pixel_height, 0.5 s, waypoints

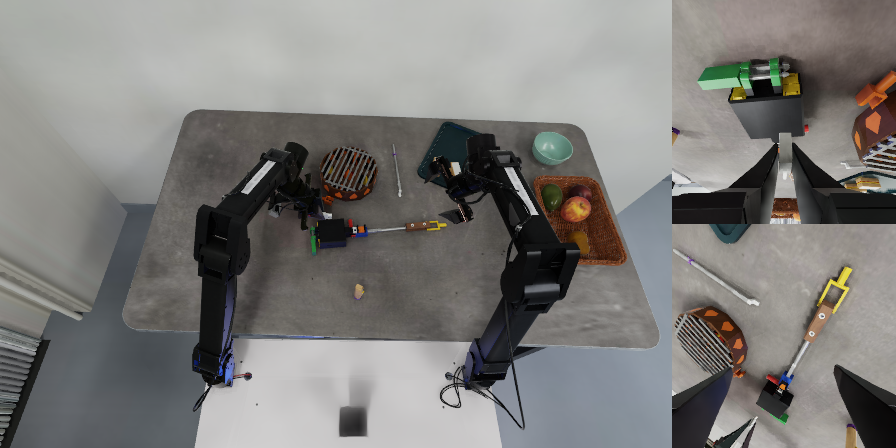R 273 818 542, -36 89 28, 40 41 -82, 87. L -23 885 526, 49 87 -5, 5 2 100, 9. Camera 979, 2 87 49, 100 -2 0

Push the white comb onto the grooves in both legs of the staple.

R408199137485511510501 L304220055503490499491
